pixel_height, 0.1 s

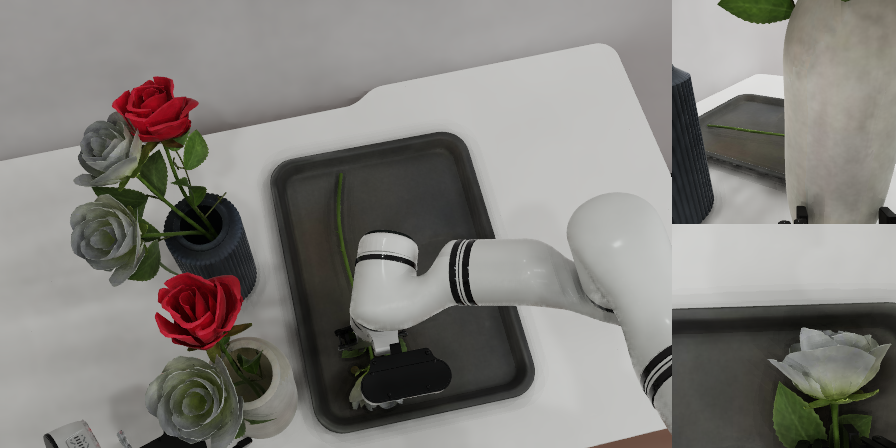R 44 1001 237, 0 100 4, -98 1 -21, 19. L -134 941 123, 75 42 52, 57 0 -82, 60. Camera 1039, 0 93 38, 100 0 0

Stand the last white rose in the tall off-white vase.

R369342037500500500496 L225423097500500500500
